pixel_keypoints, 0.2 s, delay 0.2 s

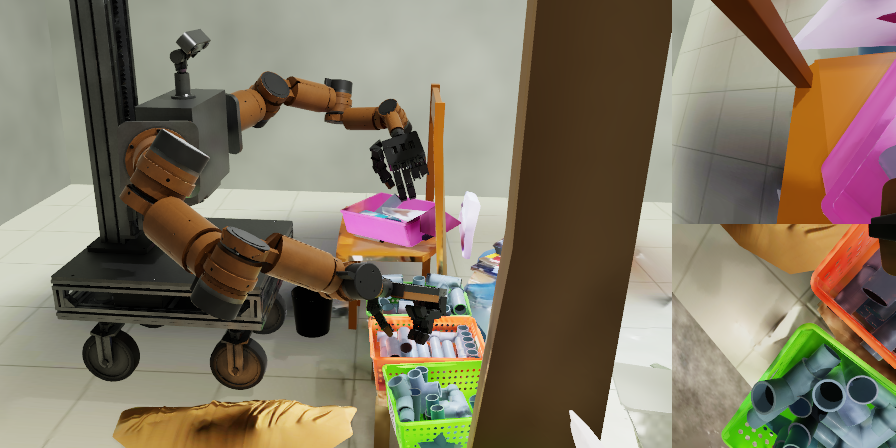R 169 280 1650, -17 96 21, -98 -17 -1, 49, tips -94 -74 149, -103 -124 152, -78 -141 151, -37 -90 43, -19 -109 35. L 216 -118 2229, 4 74 67, 70 46 -55, 63, tips -96 72 151, -112 137 155, -87 154 152, -37 90 43, -18 109 35. Camera 973, 0 -94 -34

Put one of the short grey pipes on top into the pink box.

R575598500577668500554662500t500500500i500500500m500500500r500500500l500500500 L564405499571454501555440498i499501500m500500500r500500500l500500500
